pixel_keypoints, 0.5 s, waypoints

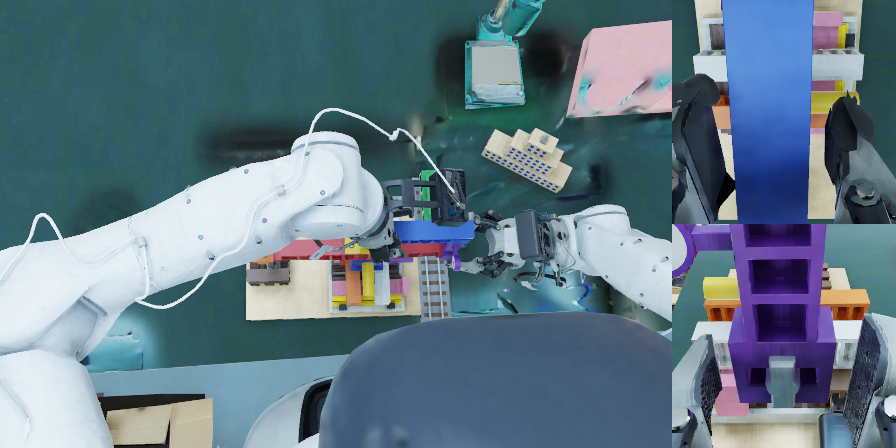R 178 32 914, -100 2 -2, -3 -97 26, 58. L 85 14 832, 40 22 89, 4 97 -25, 43. Camera 1050, 0 -26 -97

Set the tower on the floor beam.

R722519497649559499644483500 L517485441556546447554474446
